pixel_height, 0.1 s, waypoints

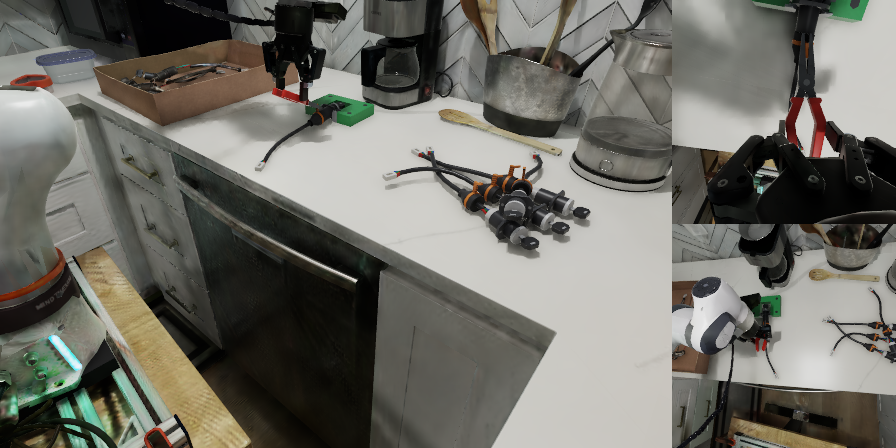R -96 290 870, -9 98 -15, 85 -1 -53, 51. Camera 392, -1 58 81, 100 2 0

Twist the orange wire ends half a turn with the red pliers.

R286091103500517501460
